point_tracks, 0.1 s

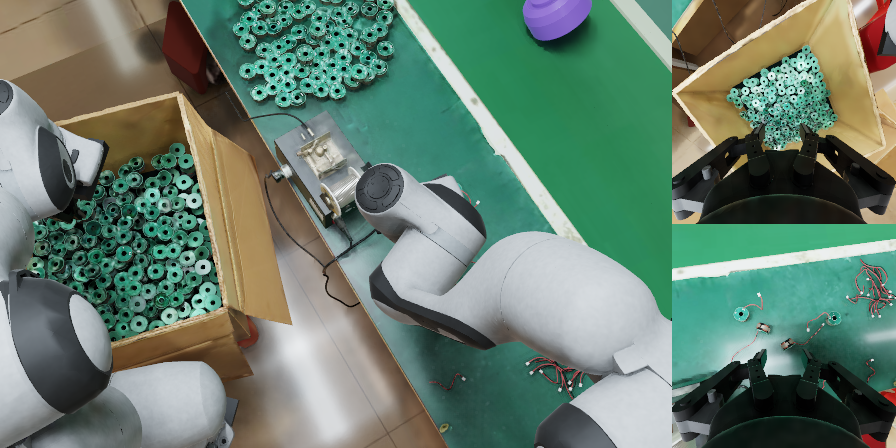R 168 30 1141, 34 23 91, 32 88 -35, 56. L -431 -47 1110, 0 32 95, -20 93 -31, 55. Camera 1192, 0 -32 -95
0: (416.0, 225.1, 1.032)
1: (423.8, 221.8, 1.154)
2: (440.0, 260.6, 1.128)
10: (54.5, 167.8, 0.997)
11: (76.3, 216.4, 1.099)
12: (90.3, 176.3, 1.122)

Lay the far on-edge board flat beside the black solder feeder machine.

0: (409.3, 207.5, 1.063)
1: (428.3, 205.7, 1.179)
2: (438.2, 244.8, 1.152)
10: (54.4, 167.6, 0.997)
11: (76.4, 216.4, 1.099)
12: (90.5, 176.0, 1.122)
